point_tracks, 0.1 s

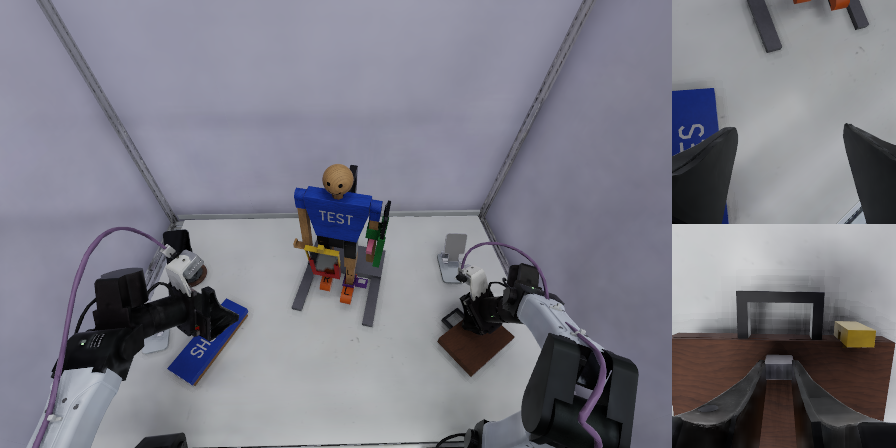R 349 259 823, -34 25 91, 83 -37 42, 20. L -245 181 664, 59 -15 80, 81 20 -56, 77. Camera 836, 0 -69 -72
0: (505.8, 323.9, 0.714)
1: (462.9, 325.7, 0.815)
2: (472.7, 318.2, 0.831)
10: (163.4, 332.7, 0.568)
11: (235.4, 316.9, 0.637)
12: (208.1, 301.1, 0.691)

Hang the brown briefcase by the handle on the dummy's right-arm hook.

0: (507.5, 317.0, 0.678)
1: (460.1, 315.6, 0.777)
2: (467.0, 310.3, 0.791)
10: (170.0, 322.7, 0.561)
11: (244.5, 311.2, 0.599)
12: (225.5, 292.7, 0.671)
